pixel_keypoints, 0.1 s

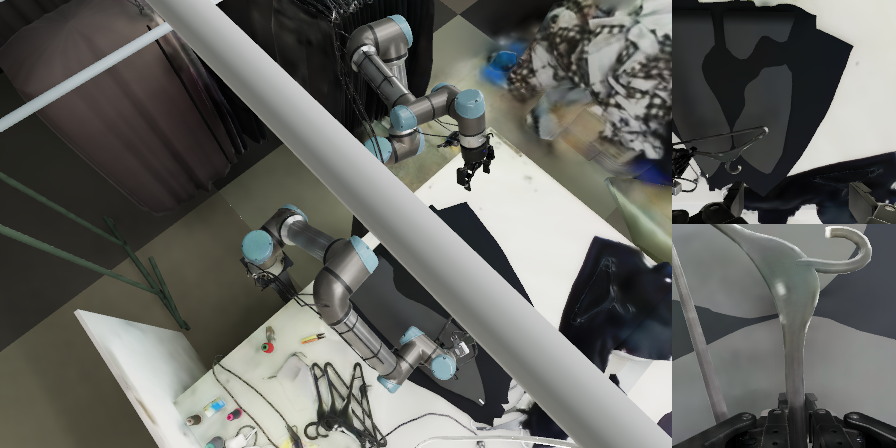R 434 503 1507, 30 16 94, 49 82 -30, 16. L 461 -139 1253, 33 63 70, 74 -63 22, 88. Camera 1743, 0 -35 -94

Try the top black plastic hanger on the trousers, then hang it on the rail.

R599677485599666485602672489 L637395500
